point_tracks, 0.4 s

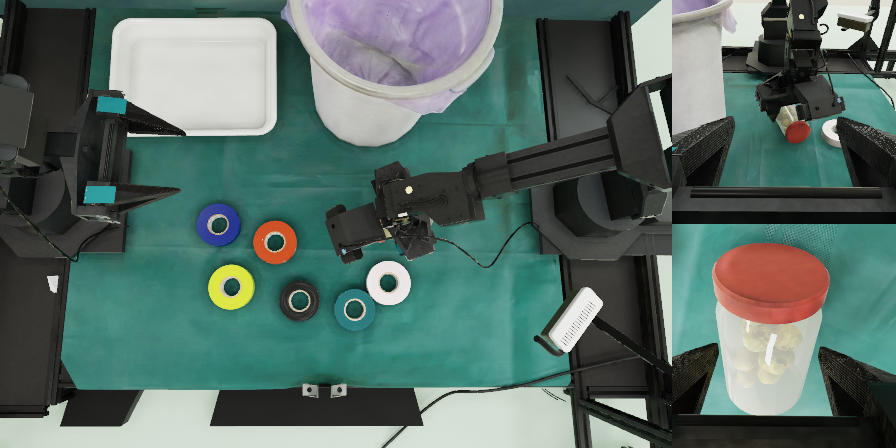R 123 -14 768, 19 8 98, -34 -93 14, 67. L -196 -76 529, 100 4 8, -3 98 -19, 67. Camera 785, 3 -16 -99
0: (403.8, 207.8, 0.651)
1: (415.7, 239.1, 0.762)
2: (397.7, 192.7, 0.775)
10: (68.4, 155.0, 0.519)
11: (169.4, 195.6, 0.521)
12: (176.3, 126.3, 0.538)

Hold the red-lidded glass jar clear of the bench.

0: (405.3, 208.3, 0.657)
1: (418.4, 239.0, 0.768)
2: (400.4, 193.0, 0.781)
10: (68.6, 154.9, 0.519)
11: (169.5, 195.6, 0.521)
12: (176.5, 126.3, 0.537)
